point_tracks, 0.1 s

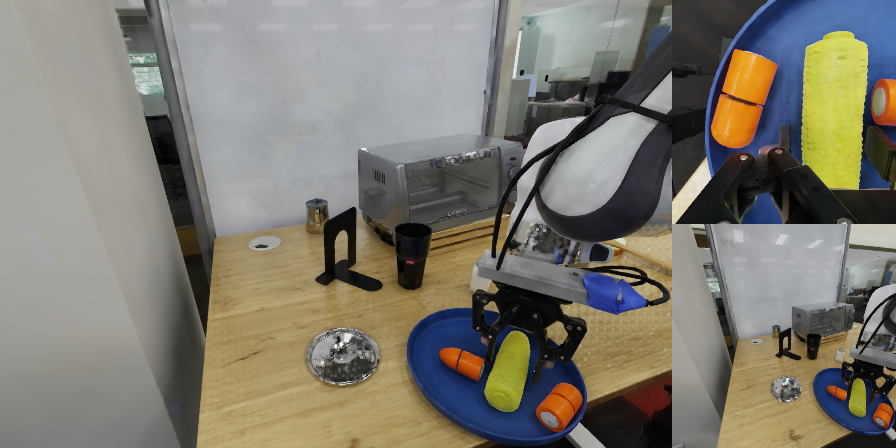R 259 208 478, -11 98 19, -81 -20 55, 59. Camera 422, -4 -91 -41
0: (530.5, 289.0, 0.455)
1: (543.5, 377.8, 0.457)
2: (483.9, 354.4, 0.500)

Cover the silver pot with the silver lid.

0: (534.3, 264.0, 0.439)
1: (547.7, 356.1, 0.441)
2: (485.5, 333.7, 0.484)
